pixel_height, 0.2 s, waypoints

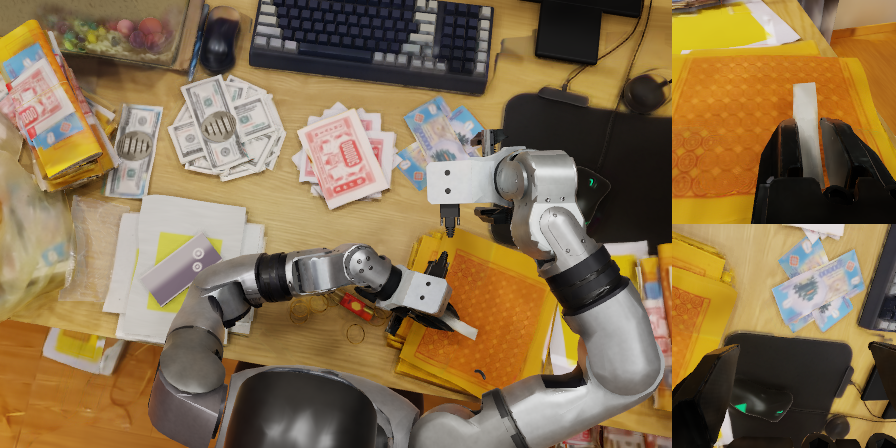R 177 741 215, -12 95 28, -6 -29 95, 75. L 160 876 45, 79 45 -43, -45 -5 -89, 13. Camera 944, 0 98 20, 100 0 0

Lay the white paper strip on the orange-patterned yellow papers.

R479177204500500500501 L457326064506504506487
